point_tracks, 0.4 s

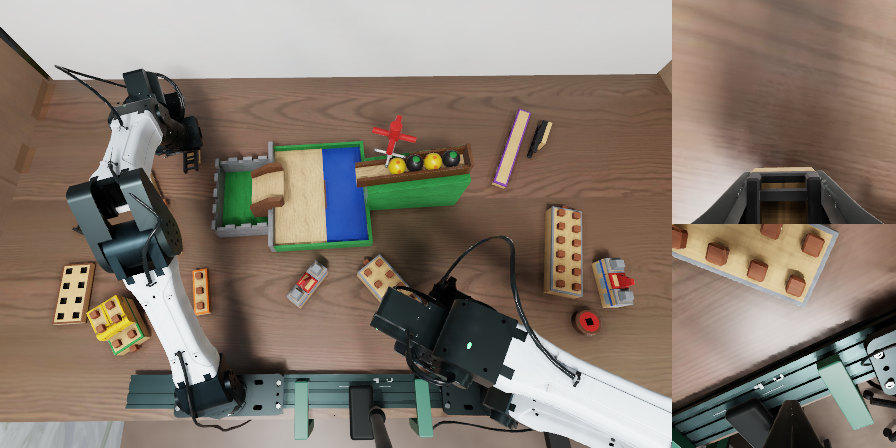R 145 207 625, 2 35 94, 88 44 -18, 0. L -345 -193 882, -2 -6 100, 98 -21 0, 31. Camera 806, -2 -34 -94
0: (440.5, 344.4, 0.513)
1: (417.4, 344.6, 0.627)
2: (428.4, 350.6, 0.624)
10: (168.1, 132.9, 0.763)
11: (200.6, 139.9, 0.882)
12: (179.5, 144.4, 0.882)

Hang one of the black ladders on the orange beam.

0: (440.3, 344.6, 0.513)
1: (417.2, 344.7, 0.627)
2: (428.2, 350.7, 0.624)
10: (169.9, 142.9, 0.708)
11: (195.0, 152.0, 0.829)
12: (180.2, 160.5, 0.825)
